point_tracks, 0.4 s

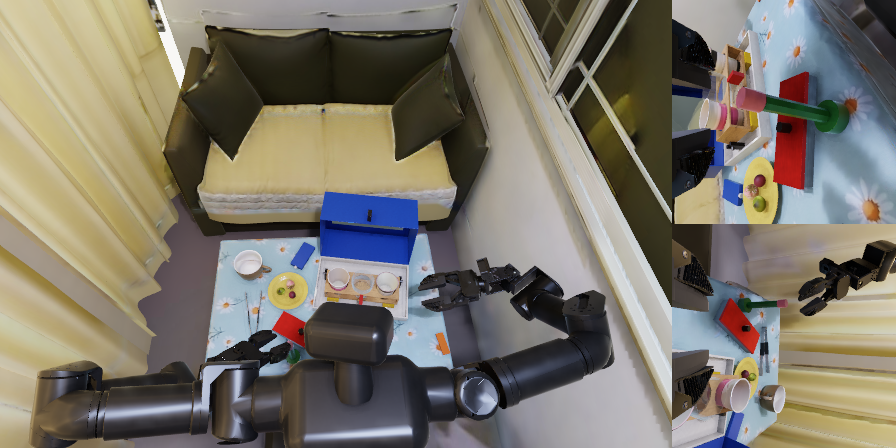R 264 215 1222, -95 24 22, -9 -84 54, 36. L -167 345 1198, 53 -11 84, -80 -40 45, 37. Camera 1392, 1 -55 -84
0: (463.8, 287.2, 1.196)
1: (425.4, 304.1, 1.207)
2: (421.6, 286.9, 1.237)
10: (251.0, 356.3, 1.096)
11: (272.5, 335.6, 1.210)
12: (286.7, 345.9, 1.185)

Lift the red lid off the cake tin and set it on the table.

0: (463.8, 287.1, 1.196)
1: (425.4, 304.2, 1.207)
2: (421.5, 286.9, 1.237)
10: (264.5, 343.7, 1.102)
11: (277.2, 330.8, 1.224)
12: (293.9, 336.5, 1.203)
